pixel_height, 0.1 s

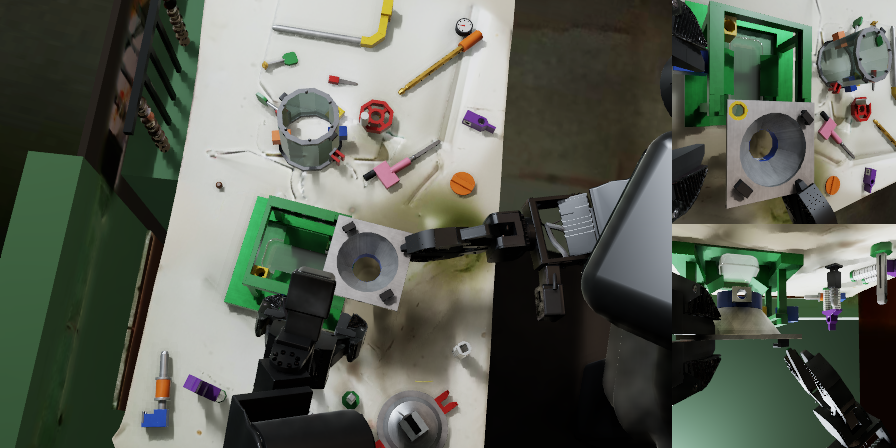R 107 986 267, -99 1 -13, -1 -100 1, 5. L -25 963 176, 14 82 55, 97 0 -25, 65. Camera 1105, 0 96 30, 100 0 0

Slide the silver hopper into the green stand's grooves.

R410252114500499501495 L318309142500500500501
